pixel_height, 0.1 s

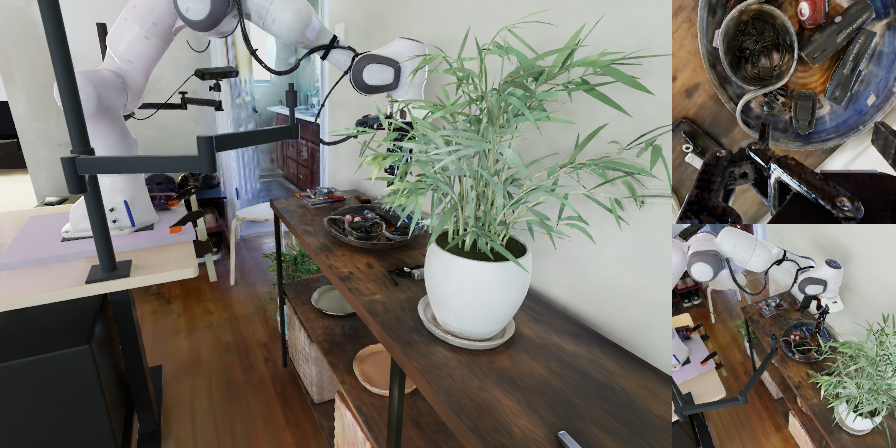R 160 269 988, -4 100 1, 46 1 89, 87. Camera 423, 0 36 93, 100 0 0

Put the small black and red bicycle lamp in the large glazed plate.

R397185155500500499501
